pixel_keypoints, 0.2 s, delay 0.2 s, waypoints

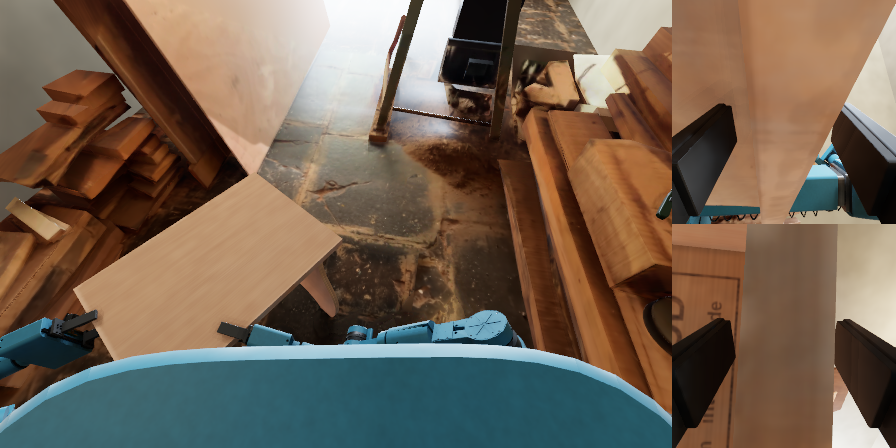R -249 250 674, -96 -24 11, 3 -51 -86, 54. L -561 232 691, 89 -42 19, -12 -61 -79, 53. Base. Camera 1262, -1 -59 -81

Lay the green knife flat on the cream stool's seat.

R442682499398665504389654496 L213681499254636496279652504 B500500500
